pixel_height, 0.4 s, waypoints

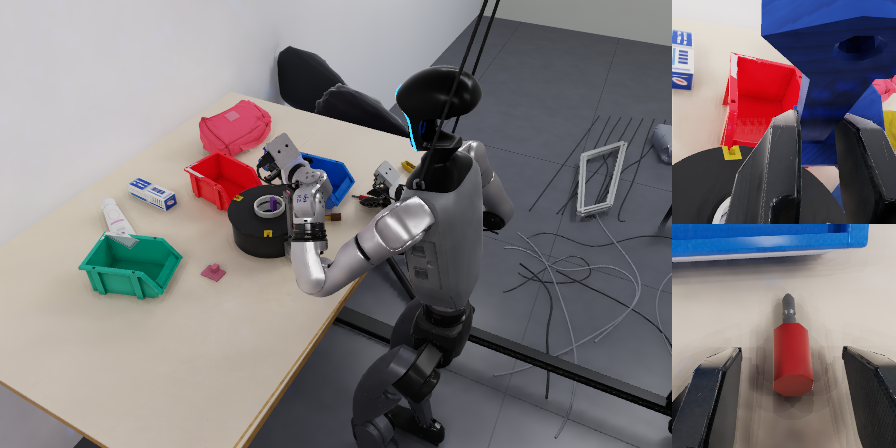R 85 867 1158, -77 42 47, 51 -4 86, 39. L -139 641 995, -62 12 77, 72 -29 63, 14. Camera 881, 0 64 77, 100 0 0

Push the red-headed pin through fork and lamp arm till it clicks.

R366198012500500500461 L270159240500500500486
